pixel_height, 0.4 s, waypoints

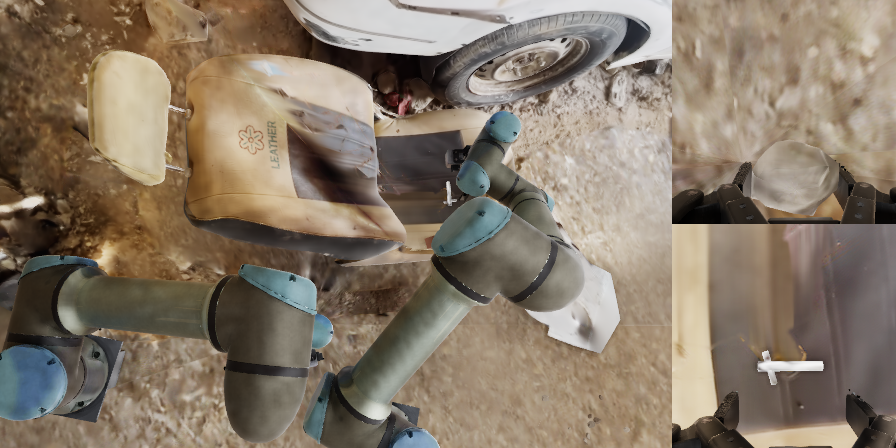R 622 1225 414, 13 98 -12, 4 12 99, 87. L 167 1376 5, -4 100 -1, -98 -4 -19, 67. Camera 1481, 20 95 22, 98 -20 0

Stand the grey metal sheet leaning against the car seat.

R484196290509502501499 L294332105500500500483
